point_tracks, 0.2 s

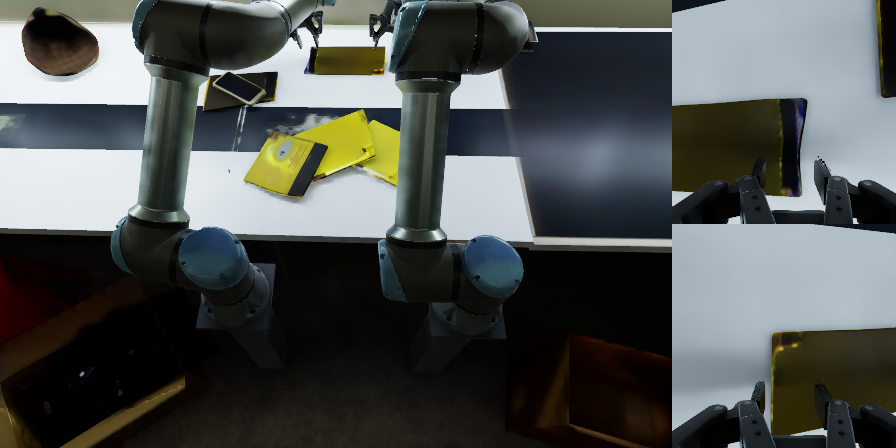R 146 -539 1340, -21 47 86, -98 -16 -15, 48. L -85 -558 1352, 24 50 83, -97 2 26, 48. Camera 970, -2 -49 -87
0: (396.4, 13.0, 1.237)
1: (394.3, 50.1, 1.345)
2: (372.9, 45.2, 1.335)
10: (296.5, 7.9, 1.252)
11: (298.2, 44.7, 1.361)
12: (319.2, 41.8, 1.344)

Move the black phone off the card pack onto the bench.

0: (398.0, 9.2, 1.226)
1: (395.7, 46.7, 1.335)
2: (374.2, 41.7, 1.325)
10: (295.3, 3.9, 1.242)
11: (297.2, 41.2, 1.351)
12: (318.4, 38.2, 1.333)
